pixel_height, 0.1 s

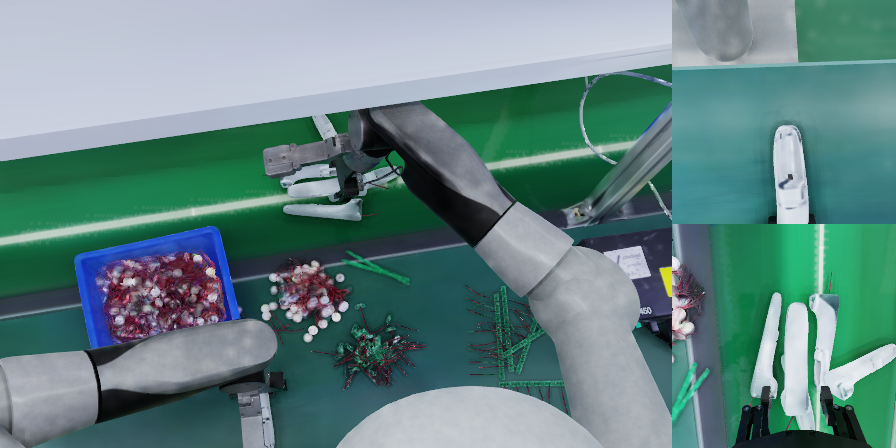R 4 959 476, -24 95 18, -16 -22 96, 48. L -126 1056 134, -1 100 -6, -99 -2 -16, 27. Camera 1073, 0 93 38, 100 0 0

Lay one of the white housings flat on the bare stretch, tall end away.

R340177112495509506504 L259391016500500500514
